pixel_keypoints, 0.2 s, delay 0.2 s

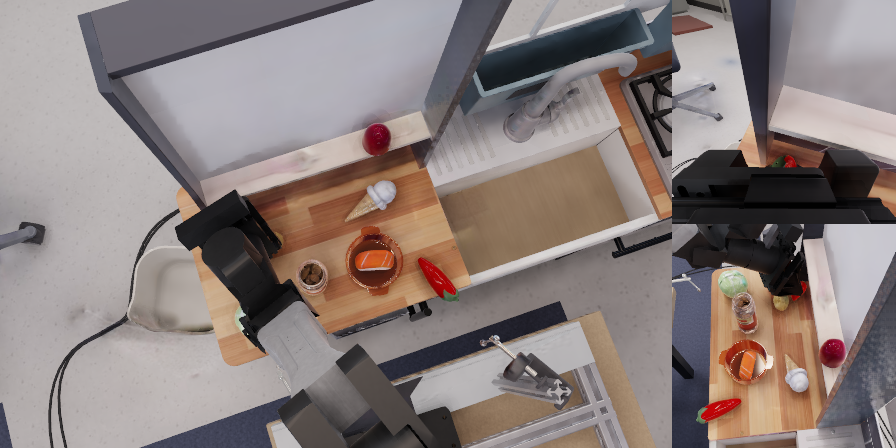R -143 6 959, -36 -60 71, 85 -53 -2, 34. Camera 966, 1 -20 -98

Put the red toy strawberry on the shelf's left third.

R450600440419526449431515451
